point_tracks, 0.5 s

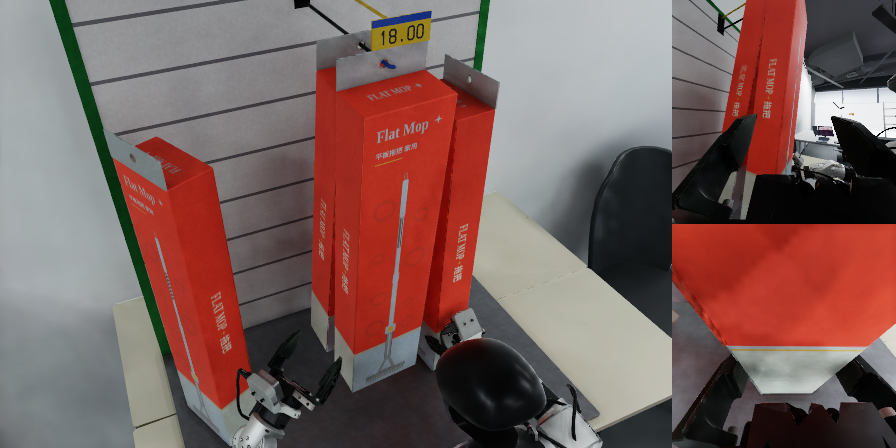R 240 239 1326, -44 -28 85, 88 -31 35, 76. L -30 199 941, 54 -83 14, 73 39 -56, 82. Camera 1104, -3 -79 -61
0: (477.9, 356.3, 1.223)
1: (425.7, 339.0, 1.309)
2: (460.9, 323.0, 1.342)
10: (275.1, 415.7, 0.925)
11: (340.7, 366.3, 0.913)
12: (294.8, 333.9, 0.970)

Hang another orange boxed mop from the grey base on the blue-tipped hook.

0: (548.8, 386.4, 1.161)
1: (483.1, 385.5, 1.207)
2: (497.3, 359.6, 1.259)
10: (276.7, 413.0, 0.925)
11: (342.8, 364.6, 0.911)
12: (297.4, 331.6, 0.969)
